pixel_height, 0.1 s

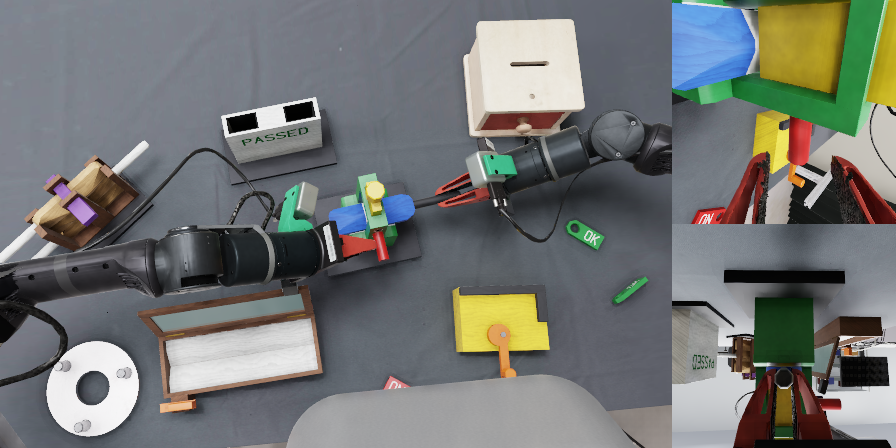R 161 813 222, -85 49 -20, 23 0 -97, 12. L 31 753 131, 80 58 16, 56 -82 12, 33. Camera 921, 0 98 22, 100 0 0

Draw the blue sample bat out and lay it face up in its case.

R457196107500500500488 L360252168500500500501
